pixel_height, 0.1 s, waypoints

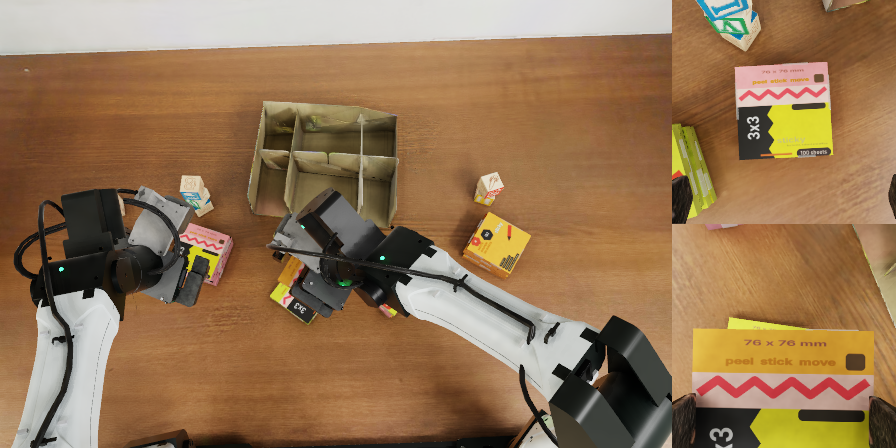R -27 786 239, -41 88 24, 47 -1 88, 77. L -232 777 249, 17 90 41, 93 -1 -37, 99. Camera 899, 1 93 37, 100 -1 0

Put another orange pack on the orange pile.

R382261123503498504489 L180261122499500500501
